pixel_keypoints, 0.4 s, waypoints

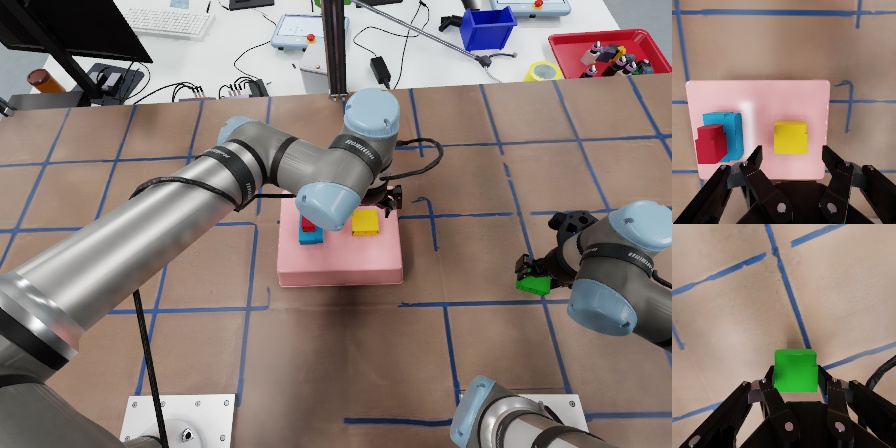R 466 132 736, 6 42 91, 94 27 -18, 62. L 66 -20 710, 5 42 91, 100 -3 -5, 87. Camera 802, -5 -41 -91

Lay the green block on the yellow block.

R729560498688579493708587503 L531443495552484496508486496
